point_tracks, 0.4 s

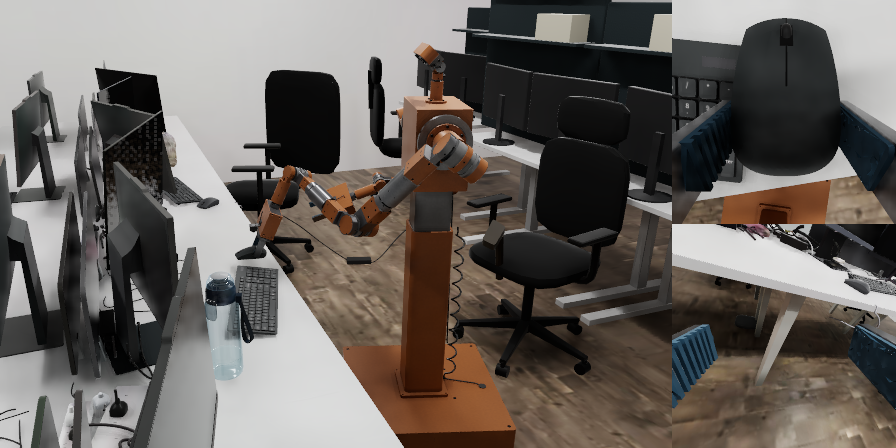R -88 -52 2498, -93 35 8, -17 -62 77, 88. L -270 86 2098, -40 89 23, -19 -32 93, 60. Base. Camera 867, 0 -94 -34
0: (342.0, 200.7, 2.489)
1: (316.2, 219.4, 2.457)
2: (312.4, 203.3, 2.540)
10: (269.8, 218.0, 2.070)
11: (255.8, 245.2, 2.135)
12: (257.4, 253.8, 2.060)
base: (0.000, 0.000, 0.000)

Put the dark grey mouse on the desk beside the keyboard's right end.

0: (342.0, 200.7, 2.489)
1: (316.2, 219.4, 2.457)
2: (312.5, 203.3, 2.540)
10: (269.6, 217.0, 2.092)
11: (255.8, 245.0, 2.147)
12: (257.0, 251.3, 2.092)
base: (0.000, 0.000, 0.001)
